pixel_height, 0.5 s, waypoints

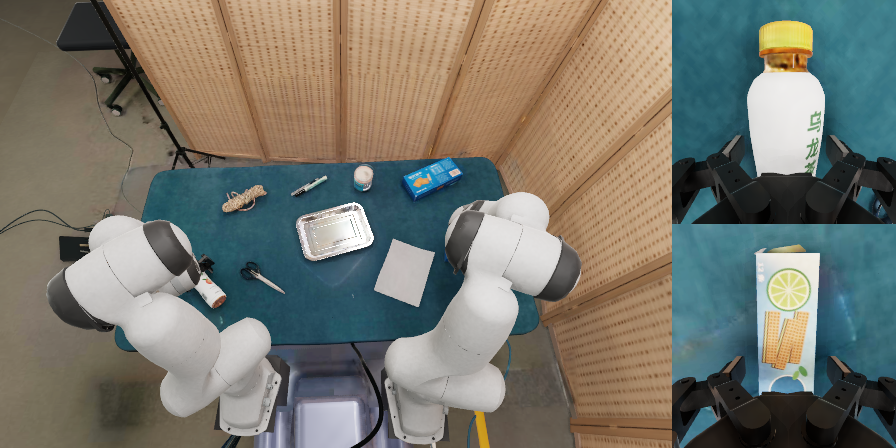R 481 1168 494, 0 100 -1, -11 -1 -99, 85. L -486 1183 408, 0 100 0, 69 0 72, 85. Camera 1203, -1 88 47, 100 1 0

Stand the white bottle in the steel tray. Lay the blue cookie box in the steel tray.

R478254034500501500437 L199280019500500500436
